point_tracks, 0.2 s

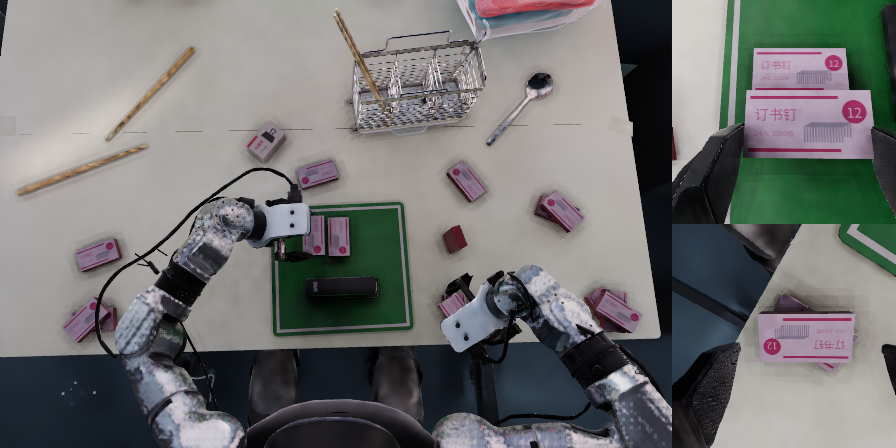R 207 144 782, -24 35 91, -55 -82 17, 79. L -45 19 832, 71 14 69, 2 98 -22, 68. Camera 863, 1 -21 -98
0: (508.6, 299.4, 0.673)
1: (485.6, 342.0, 0.774)
2: (448.3, 288.8, 0.791)
10: (250.0, 225.4, 0.749)
11: (309.2, 261.0, 0.823)
12: (308.8, 210.1, 0.842)

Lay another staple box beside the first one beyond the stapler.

0: (508.7, 299.4, 0.673)
1: (485.8, 342.1, 0.774)
2: (448.3, 288.8, 0.790)
10: (249.6, 225.3, 0.748)
11: (309.2, 248.3, 0.826)
12: (308.9, 220.9, 0.836)
